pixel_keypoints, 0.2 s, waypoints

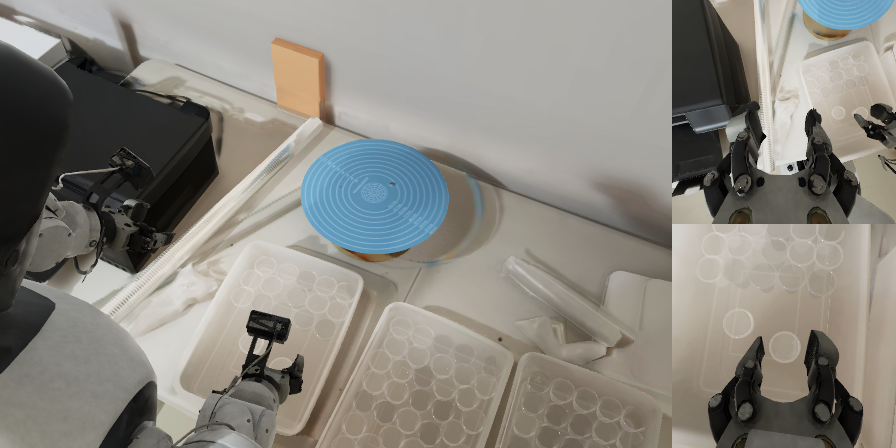R -97 250 1134, 18 -18 97, 97 21 -15, 58. L -308 7 1074, 45 -1 89, 77 51 -38, 57. Camera 1108, 0 -59 -81

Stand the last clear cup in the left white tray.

R424735464422683468467700467 L265508500336524499304488501
